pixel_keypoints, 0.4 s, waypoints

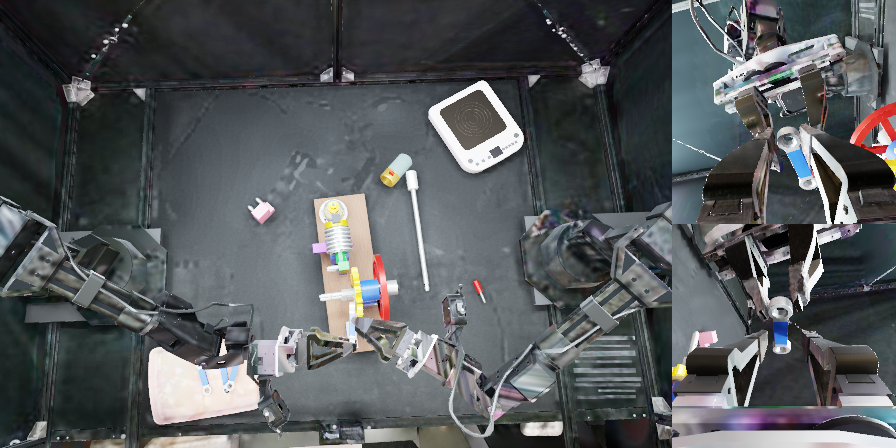R 34 152 759, -86 -47 19, 1 -39 -92, 28. L 16 184 750, 100 -1 -1, 1 5 100, 17. Camera 1053, 0 -23 -97

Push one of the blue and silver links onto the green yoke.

R587705504516649501517640507 L431684500510681489510685512
